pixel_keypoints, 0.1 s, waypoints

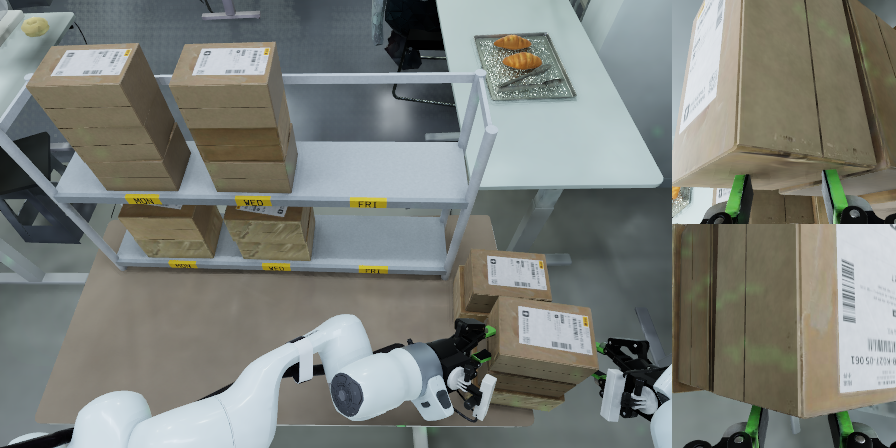R 490 256 836, -29 -13 95, 8 -99 -11, 41. L 304 238 879, 85 -9 52, -6 96 27, 46. Camera 1118, -6 -56 -82

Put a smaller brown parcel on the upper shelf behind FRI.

R809730485744711486750661485 L605687478646688478651643477
